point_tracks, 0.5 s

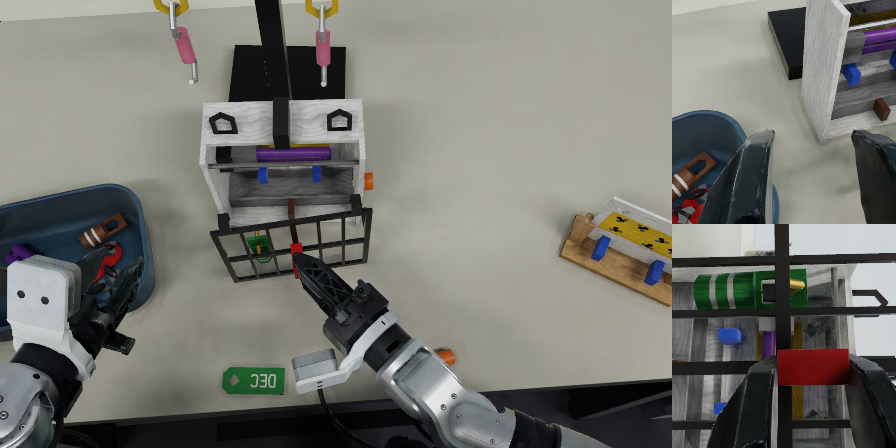R -35 43 626, -69 -66 30, 0 -42 -91, 24. L -203 35 560, 25 -68 69, 96 26 -10, 30. Camera 709, 0 -41 -91
0: (385.7, 348.7, 0.590)
1: (303.7, 272.9, 0.646)
2: (301.6, 258.0, 0.606)
10: (40.3, 370.5, 0.476)
11: (141.8, 268.5, 0.557)
12: (92.4, 254.3, 0.562)

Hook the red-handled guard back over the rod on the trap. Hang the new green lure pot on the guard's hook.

0: (355.1, 341.1, 0.616)
1: (288.4, 257.7, 0.666)
2: (286.8, 250.8, 0.648)
10: (39.8, 368.2, 0.476)
11: (129.4, 260.1, 0.558)
12: (77.9, 252.0, 0.562)
